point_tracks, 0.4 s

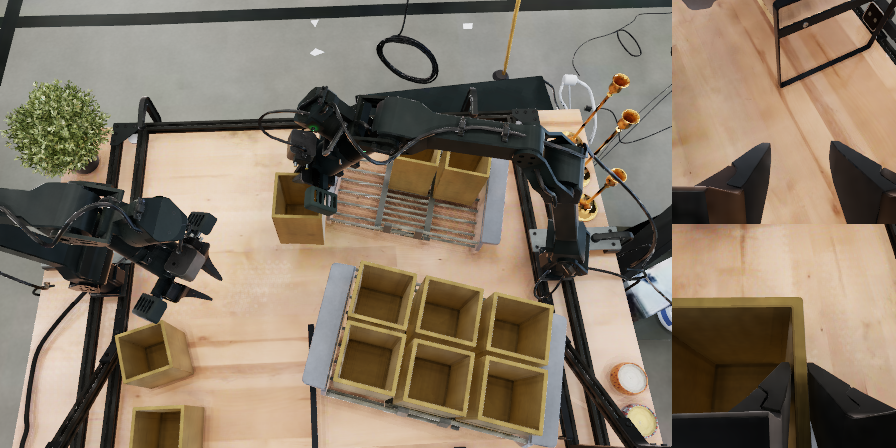R -66 -84 901, -62 27 74, 3 -93 37, 6. L -201 100 814, 58 52 62, -41 85 -33, 29. Camera 1034, 0 -36 -93
0: (341.4, 151.5, 0.813)
1: (298.6, 183.3, 0.897)
2: (299.5, 170.1, 0.906)
10: (150.5, 249.3, 0.739)
11: (203.1, 300.0, 0.806)
12: (218.3, 272.6, 0.822)

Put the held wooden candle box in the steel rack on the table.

0: (385.8, 108.4, 0.845)
1: (339.6, 137.6, 0.931)
2: (340.9, 128.3, 0.939)
10: (151.5, 300.8, 0.745)
11: (174.7, 362.7, 0.803)
12: (203.7, 346.6, 0.812)
